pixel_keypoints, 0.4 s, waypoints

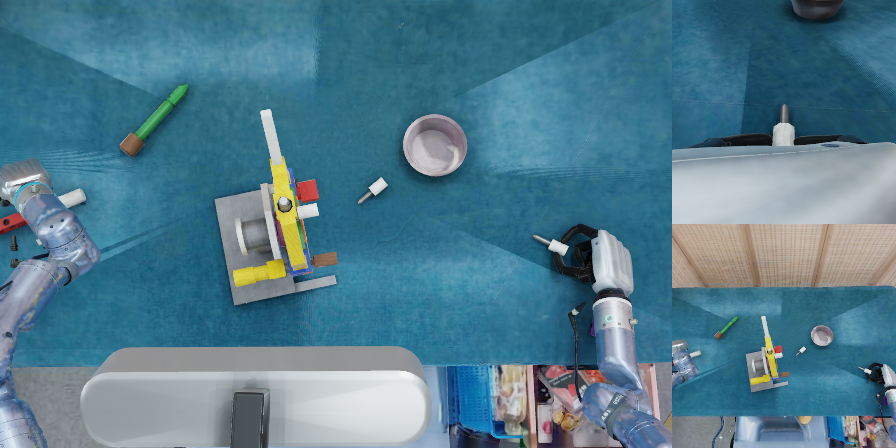R 388 41 1146, -72 -28 63, 46 -87 14, 17, tips -14 95 111, -33 107 139, -35 76 91, -47 74 74, -61 70 60. L -506 -33 1147, 9 37 92, -53 -77 36, 36, tips 10 93 121, 30 119 147, 31 83 91, 43 84 73, 56 79 58. Camera 1152, 0 -16 -99

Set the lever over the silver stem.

R790568500719542501724527499 L179431512209457511222496510t499501498i500499500
